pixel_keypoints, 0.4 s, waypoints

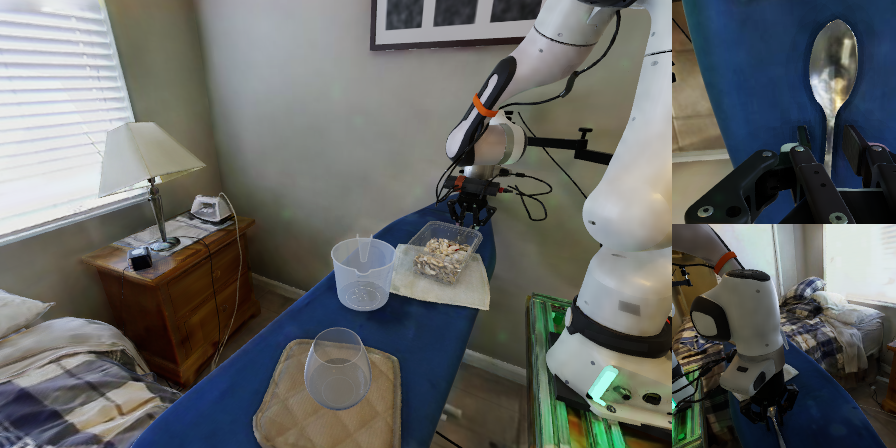R 394 23 978, 0 92 39, -82 -22 53, 31. Camera 438, 0 -91 -41

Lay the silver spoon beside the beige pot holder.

R636456501633514512626511495
